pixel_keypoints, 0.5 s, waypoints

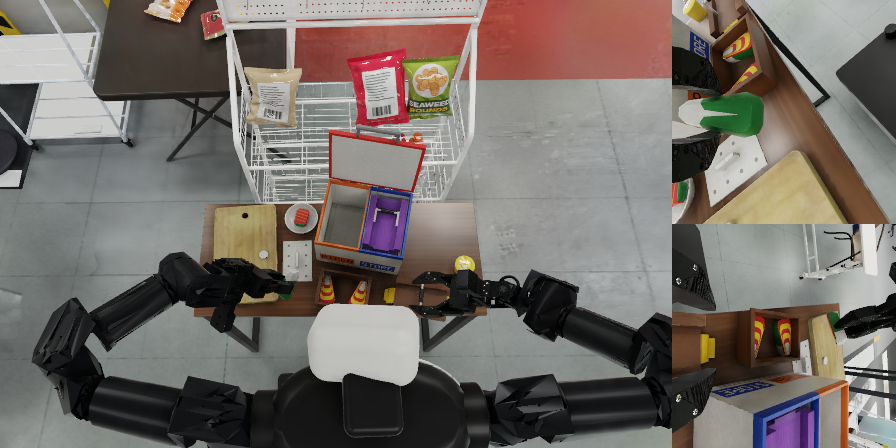R 200 185 1232, -80 8 60, 17 -92 36, 61. L -129 155 1255, 51 12 85, -74 -44 51, 37. Camera 1347, -1 -38 -93

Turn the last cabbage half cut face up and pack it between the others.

R583608517533622468538573471 L431589502471575471477597469
